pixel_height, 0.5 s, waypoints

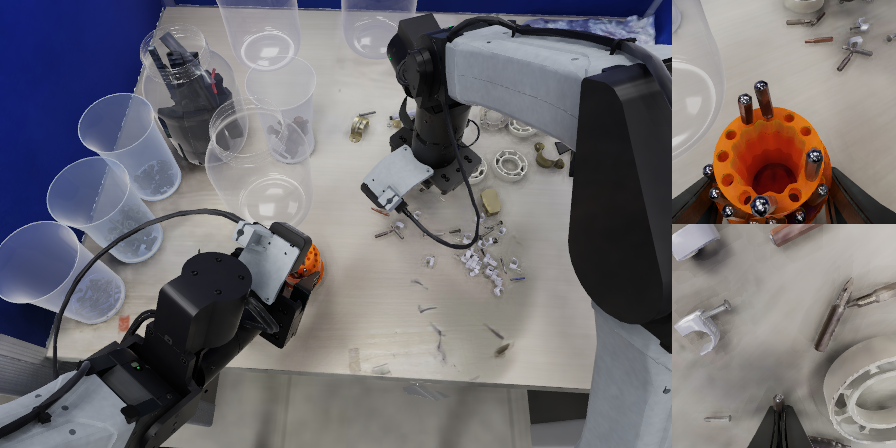R 119 550 336, 7 100 6, -63 0 78, 3. L -64 521 196, 44 57 69, 84 0 -54, 53. Camera 564, -2 90 44, 100 2 0

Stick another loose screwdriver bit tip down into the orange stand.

R430177027499502500497 L294268042500500500489
